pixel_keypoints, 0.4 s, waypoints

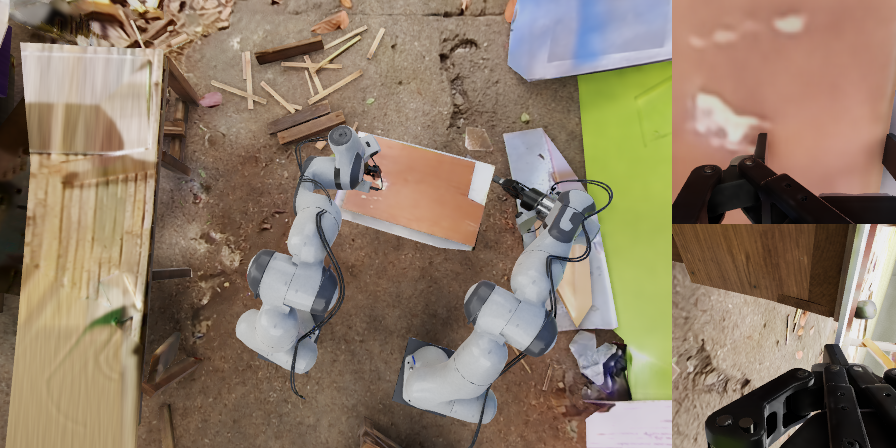R 553 -153 1422, -65 -55 52, -45 -28 -85, 0. L 100 -179 1487, 25 21 94, -91 -27 31, 81. Camera 1794, -6 -9 -99

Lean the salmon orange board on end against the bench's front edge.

R690461501660436504659431498 L535415492529428491553437494
